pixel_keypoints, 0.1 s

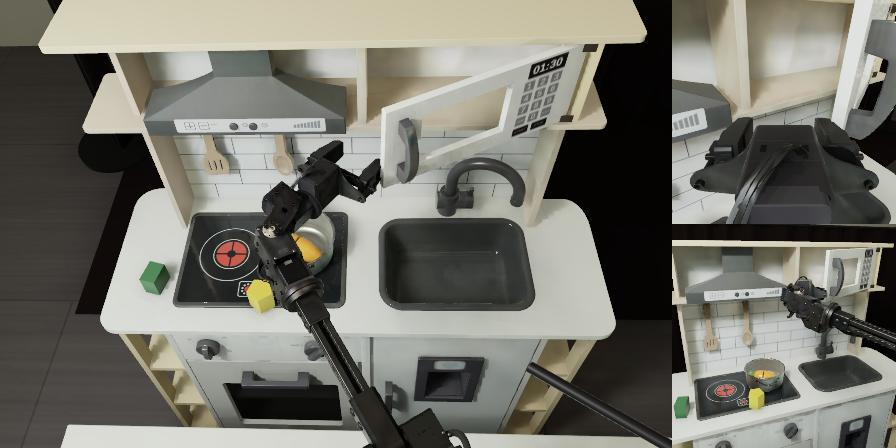R 24 -79 750, 60 -60 53, 80 42 -43, 51. Camera 830, -5 -61 -79

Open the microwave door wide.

R476524460514413463565452461
